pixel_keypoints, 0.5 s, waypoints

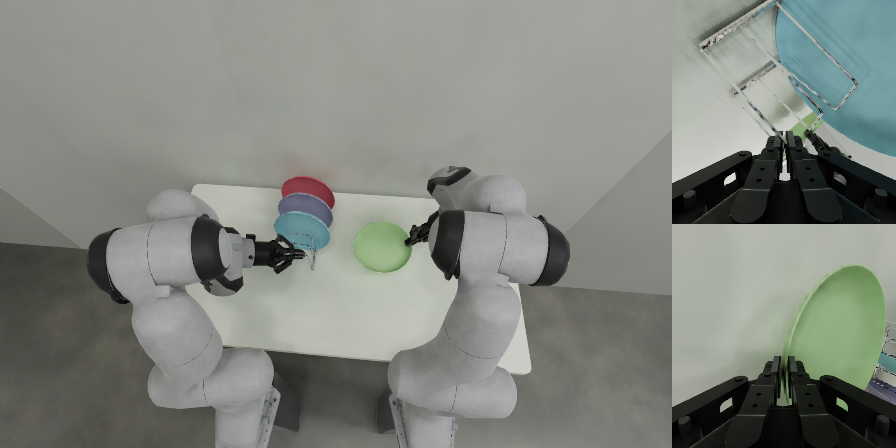R 248 58 1238, -59 48 65, -79 -17 -59, 6. L -119 97 1201, 88 5 47, 13 -98 -14, 3. Camera 1181, -2 -51 -86

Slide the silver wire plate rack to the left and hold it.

R598511537575537538568534532 L427544503464542502463548501
